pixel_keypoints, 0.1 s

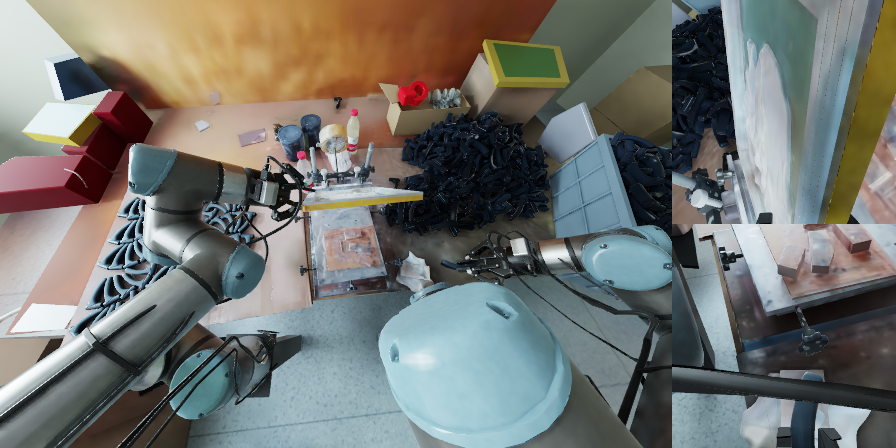R 376 126 570, -58 28 76, 18 -87 46, 18. L -74 -71 509, 67 3 74, -23 96 17, 36. Camera 741, 0 -46 -89

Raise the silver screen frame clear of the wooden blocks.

R680557469627570481625560467 L428429483469461479474434490
